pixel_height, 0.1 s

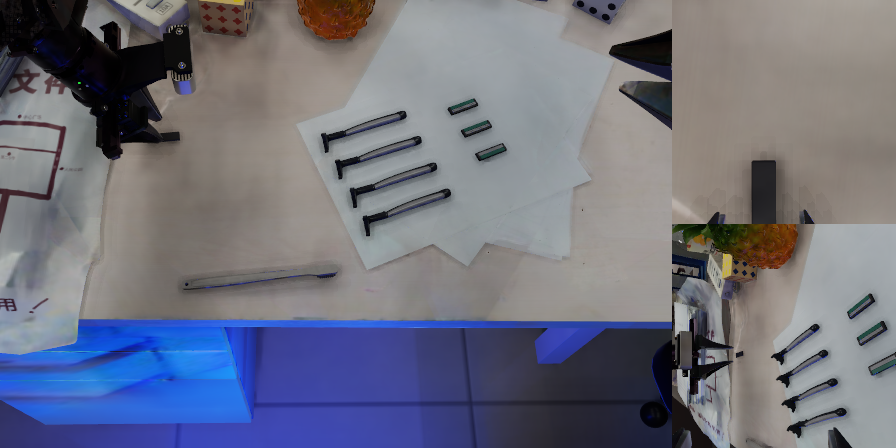R 299 503 416, -74 48 48, 53 85 -2, 54. L -178 670 455, 42 91 5, 13 -1 -99, 27. Camera 697, 4 89 44, 100 -5 0

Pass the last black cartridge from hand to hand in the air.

R628072194500500500501 L158131013500499500501
